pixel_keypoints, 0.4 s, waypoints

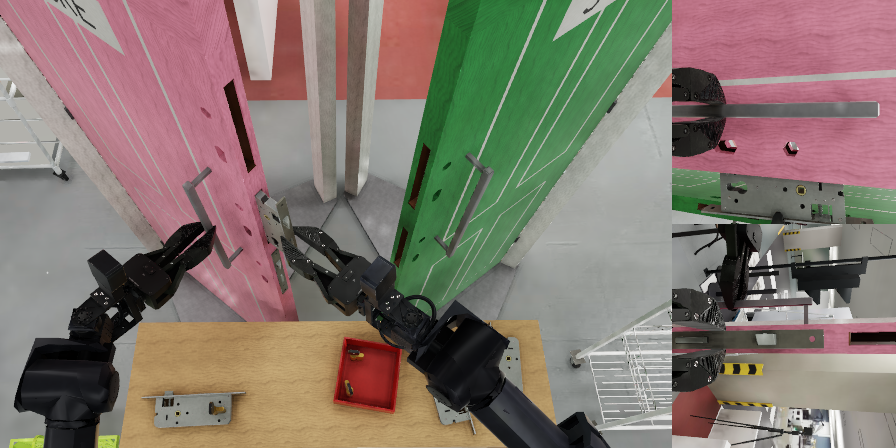R -77 21 908, -75 -56 36, 66 -68 33, 20. L -231 9 973, 61 -62 49, 78 55 -28, 14. Camera 1148, 0 -44 -90

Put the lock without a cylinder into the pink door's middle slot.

R498572526442516522449504514 L323573500377513502370503498
